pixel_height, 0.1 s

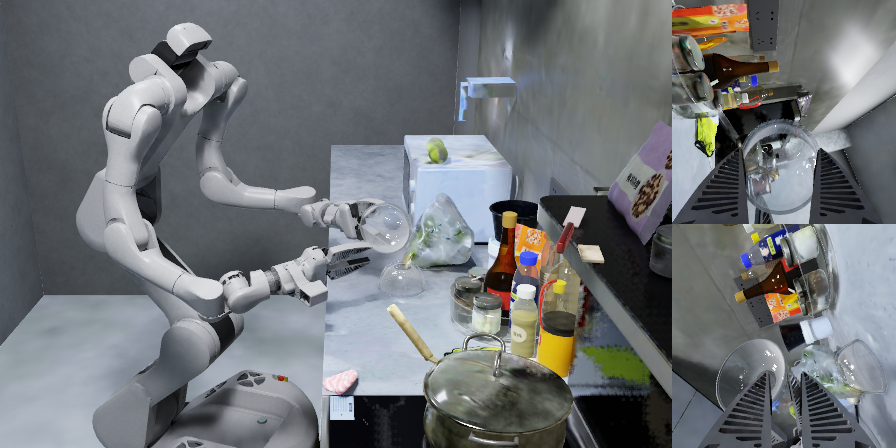R 71 699 1700, 89 -11 44, -5 94 34, 39. L 123 641 1759, 52 -20 -83, -24 -97 8, 96. Camera 864, 0 34 94, 100 0 0

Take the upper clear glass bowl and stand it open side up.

R371252166500500500501 L384224223500500500460
